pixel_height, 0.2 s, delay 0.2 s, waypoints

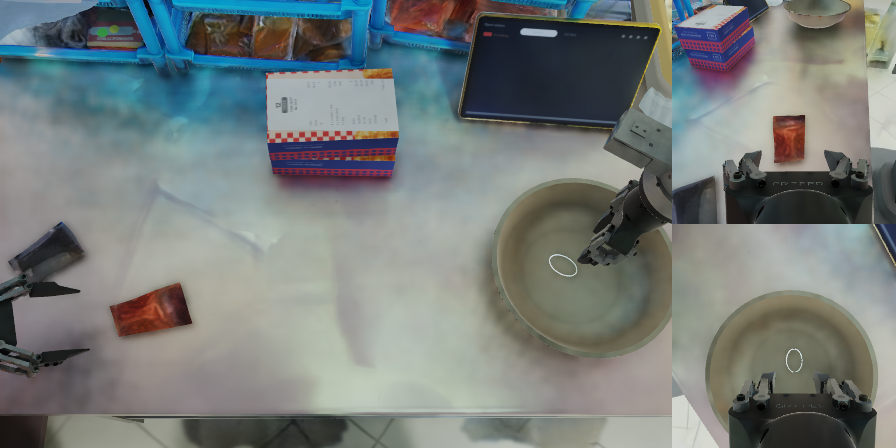R 338 766 259, -7 100 2, 54 2 84, 46. L -313 807 167, 75 62 22, 28 0 -96, 77. Camera 872, 2 94 35, 100 -2 0

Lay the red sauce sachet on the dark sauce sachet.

R586249100497497491499 L079321065501500499499
